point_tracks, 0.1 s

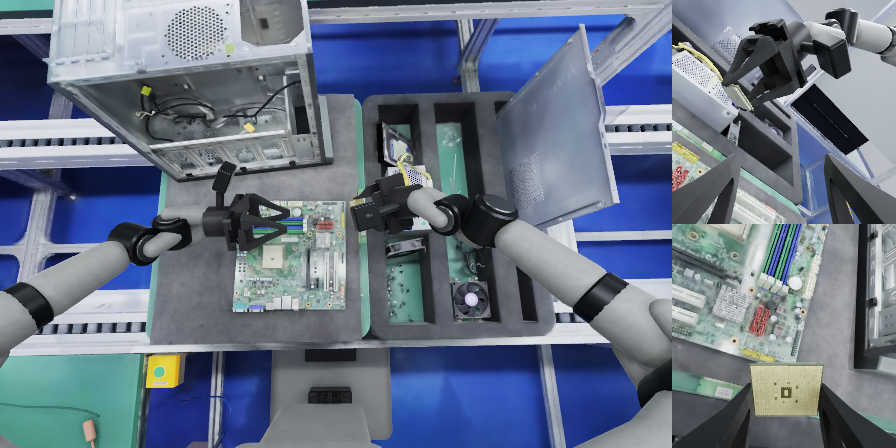R 52 -32 685, -66 6 75, -25 -96 -14, 39. L -98 -6 630, 100 -1 1, 1 52 -85, 53. Base. Camera 770, -1 -23 -97
0: (411.8, 201.4, 0.595)
1: (365.6, 222.3, 0.690)
2: (358.5, 193.3, 0.681)
10: (216.2, 221.6, 0.629)
11: (279.6, 231.8, 0.599)
12: (284.5, 211.2, 0.661)
base: (0.000, 0.000, 0.000)

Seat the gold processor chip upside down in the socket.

0: (414.9, 203.1, 0.598)
1: (363.0, 220.9, 0.684)
2: (357.0, 194.2, 0.672)
10: (216.9, 221.6, 0.629)
11: (280.3, 232.0, 0.599)
12: (285.2, 211.0, 0.662)
